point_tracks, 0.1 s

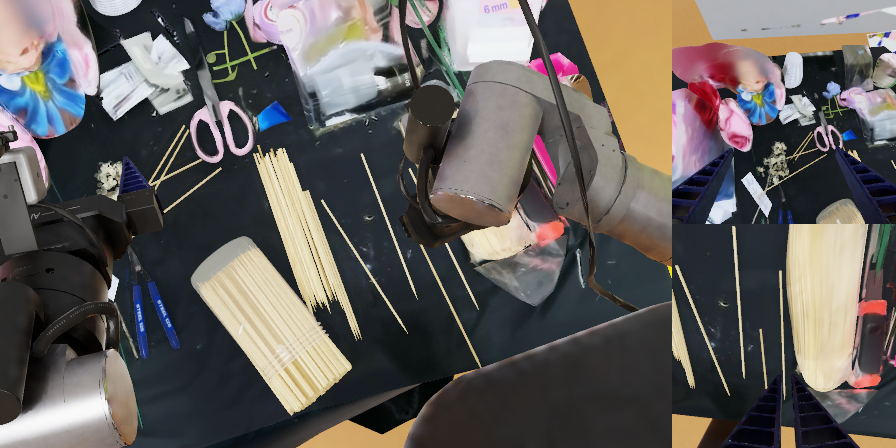R 133 5 962, -1 20 98, 91 -40 9, 12. L -244 -44 792, -15 -66 74, 98 -21 2, 103. Camera 1009, 0 -21 -98
0: (473.1, 204.6, 0.845)
1: (442.5, 234.0, 0.961)
2: (468.1, 222.5, 0.964)
10: (58.3, 267.1, 0.703)
11: (135.7, 162.5, 0.793)
12: (3.3, 190.3, 0.791)

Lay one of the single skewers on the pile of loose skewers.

0: (469.0, 208.0, 0.853)
1: (439.8, 239.2, 0.968)
2: (464.4, 228.1, 0.971)
